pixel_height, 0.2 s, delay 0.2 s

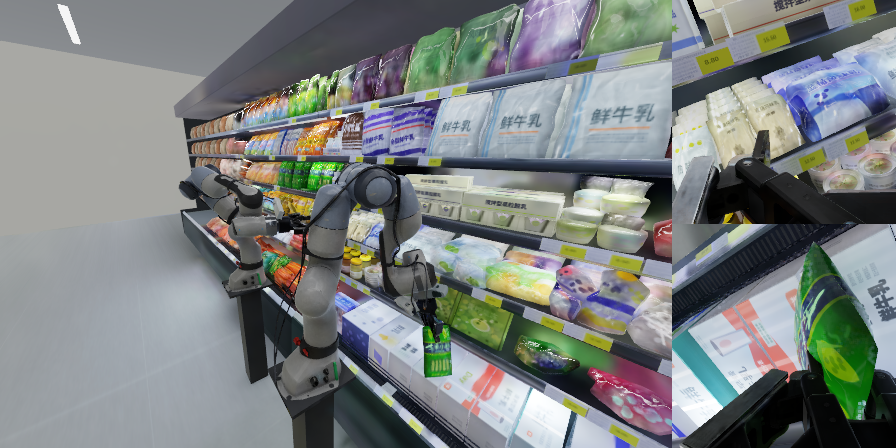R 380 673 783, 27 93 -24, -16 29 95, 23. L -105 307 1103, 93 3 36, 34 26 -90, 88. Camera 993, 0 27 96, 100 0 0

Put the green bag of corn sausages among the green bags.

R425321379503476504477 L313222686500500500499
